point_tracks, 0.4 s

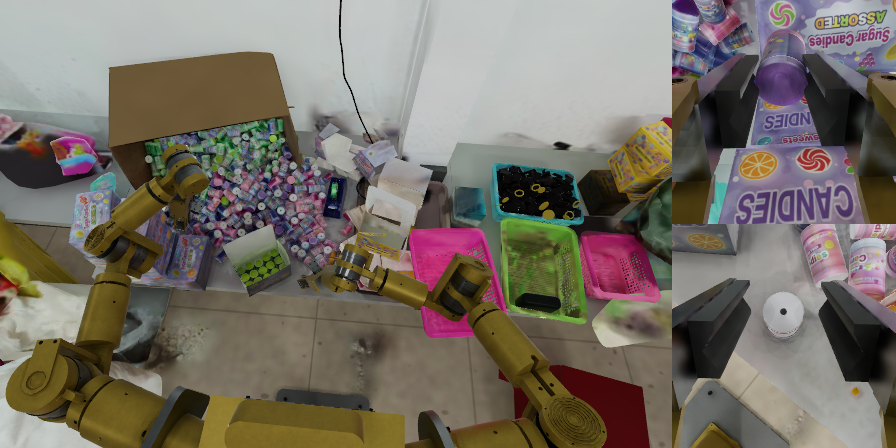R -85 168 1242, -28 7 96, 84 -47 27, 41. L -475 4 1171, -29 43 85, -7 88 -47, 25. Camera 1243, 2 -49 -87
0: (319.0, 276.7, 1.127)
1: (302.8, 278.9, 1.234)
2: (318.4, 269.7, 1.251)
10: (183.1, 207.7, 1.068)
11: (183.5, 231.8, 1.160)
12: (187.2, 219.1, 1.181)

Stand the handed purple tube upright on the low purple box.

0: (318.8, 278.1, 1.135)
1: (302.6, 280.3, 1.241)
2: (318.0, 271.2, 1.258)
10: (185.8, 213.4, 1.104)
11: (183.2, 233.0, 1.197)
12: (184.7, 227.5, 1.207)
